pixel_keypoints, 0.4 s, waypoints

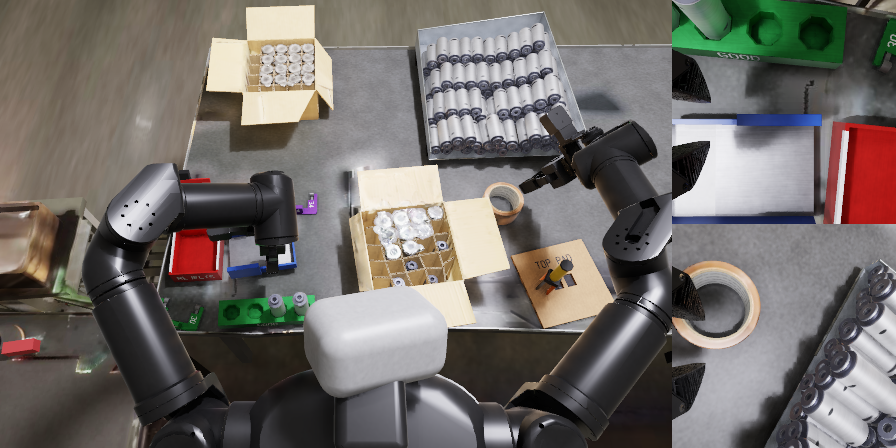R 480 -101 1219, -20 16 97, 82 -50 26, 37. L -156 89 1171, -13 47 87, -14 -88 45, 32. Camera 1153, -1 -46 -89

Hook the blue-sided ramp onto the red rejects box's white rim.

R722421500682449499700431501 L434525506432545504434571507
